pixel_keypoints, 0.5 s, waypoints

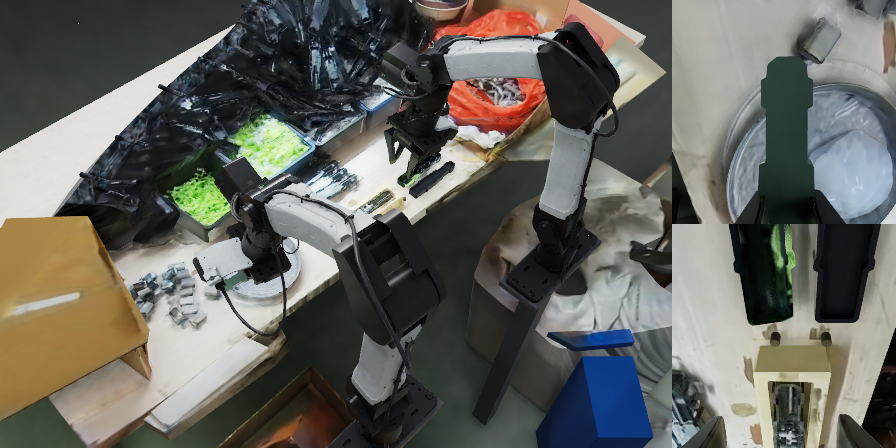R 128 -113 1359, -24 70 68, 66 63 -41, 44. L -141 75 1185, -26 45 85, -50 -82 28, 18. Camera 1083, 1 -61 -79

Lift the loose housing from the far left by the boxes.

R597317475538369444564411451 L455471539470456543479474551
